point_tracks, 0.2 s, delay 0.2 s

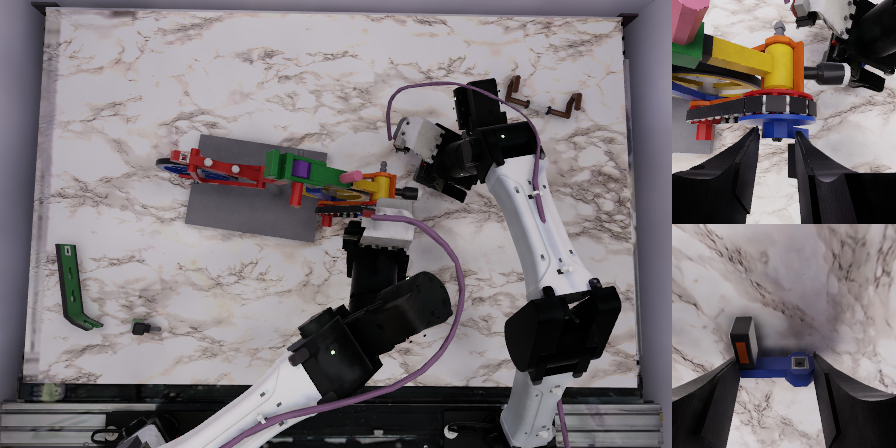R 213 -93 845, -21 -1 98, 36 -93 7, 58. L 61 4 669, 12 -80 59, 99 9 -8, 25. Camera 853, 1 -8 -100
0: (485.1, 166.3, 0.728)
1: (443.8, 193.4, 0.843)
2: (458.1, 154.3, 0.848)
10: (371.3, 300.0, 0.599)
11: (392.6, 228.1, 0.668)
12: (362.0, 225.4, 0.671)

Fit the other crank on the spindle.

0: (489.3, 158.7, 0.693)
1: (444.5, 171.0, 0.808)
2: (455.0, 153.1, 0.810)
10: (371.3, 300.0, 0.599)
11: (384.1, 227.4, 0.669)
12: (370.5, 226.2, 0.670)
